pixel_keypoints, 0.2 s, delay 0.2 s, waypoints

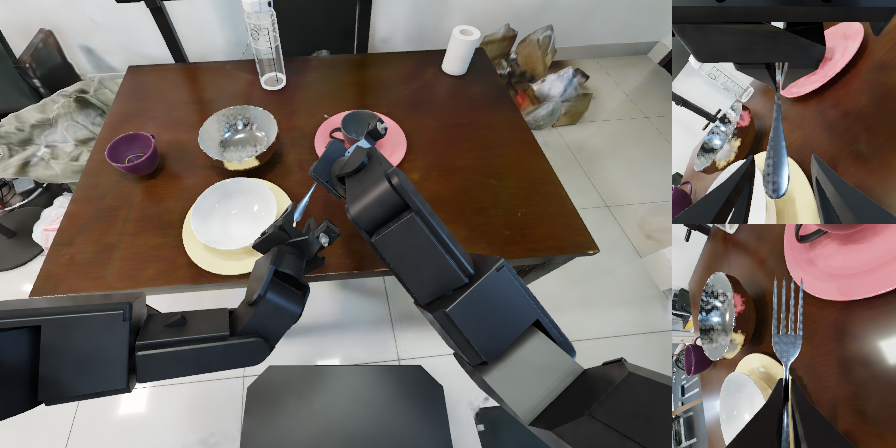R -23 -95 555, -44 -18 88, 71 53 46, 5. L -64 -15 532, 13 -73 68, 71 54 45, 43. Base. Camera 548, 0 -50 -87

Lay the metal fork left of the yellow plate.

R520428500484419502492429498 L448571499479503502450471498 B500500500
